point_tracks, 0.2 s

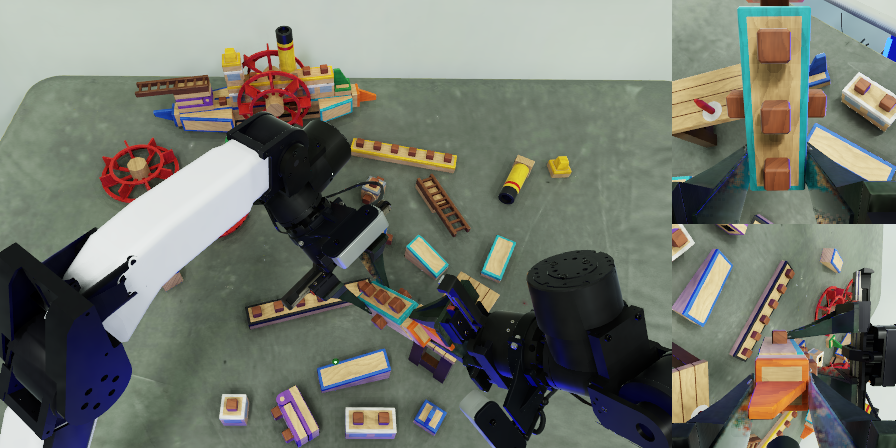R 97 107 550, -61 0 79, -56 -71 -43, 31. L 46 88 635, 57 71 40, -70 68 -22, 31. Camera 708, 0 -58 -81
0: (531.5, 346.4, 0.455)
1: (439.8, 340.6, 0.561)
2: (416.2, 310.3, 0.539)
10: (315.6, 225.8, 0.586)
11: (359.2, 311.3, 0.629)
12: (387.8, 281.2, 0.641)

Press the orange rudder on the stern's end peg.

0: (531.5, 346.5, 0.454)
1: (433.1, 331.6, 0.554)
2: (423.7, 319.8, 0.546)
10: (312.5, 223.9, 0.588)
11: (363.2, 299.0, 0.638)
12: (374.3, 287.4, 0.643)
